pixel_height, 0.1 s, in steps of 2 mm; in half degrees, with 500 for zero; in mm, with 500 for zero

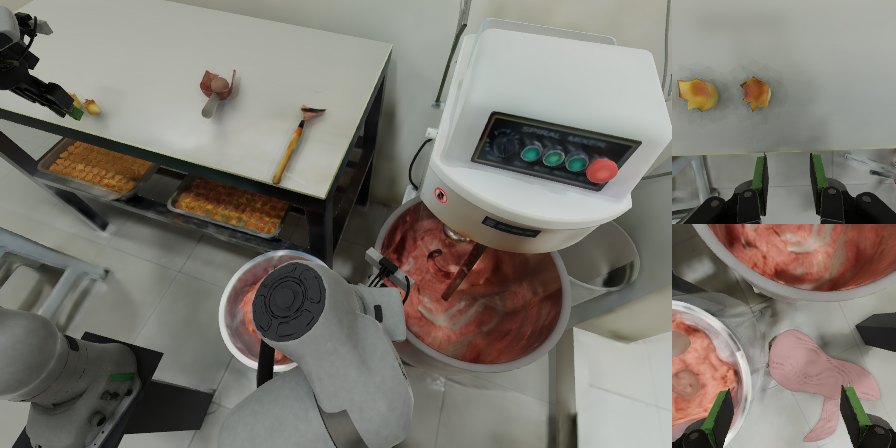R 45 591 142, 25 95 16, 73 -8 -68, 88. L -588 475 583, 14 95 27, 95 -5 -31, 38. Camera 1353, 0 85 52, 100 0 0

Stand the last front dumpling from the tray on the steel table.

R361330381500500500499 L065133428495498504500
